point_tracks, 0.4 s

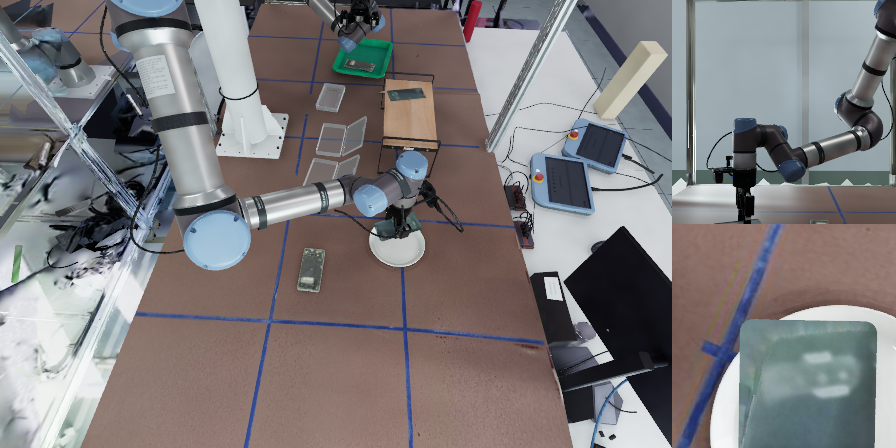R 184 11 1094, 0 51 86, 32 81 -49, 68. L 86 -739 1272, -6 82 -56, -100 -6 3, 88. Camera 991, 1 -56 -83
0: (399.1, 206.7, 0.991)
1: (387.6, 216.5, 1.115)
2: (398.7, 238.8, 1.072)
10: (359.7, 12.1, 1.339)
11: (344.7, 26.5, 1.273)
12: (373.3, 27.7, 1.270)

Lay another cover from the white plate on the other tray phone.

0: (388.2, 168.1, 0.982)
1: (376.9, 171.2, 1.106)
2: (390.3, 188.0, 1.096)
10: (359.4, 15.7, 1.313)
11: (344.0, 30.7, 1.247)
12: (373.3, 31.9, 1.244)
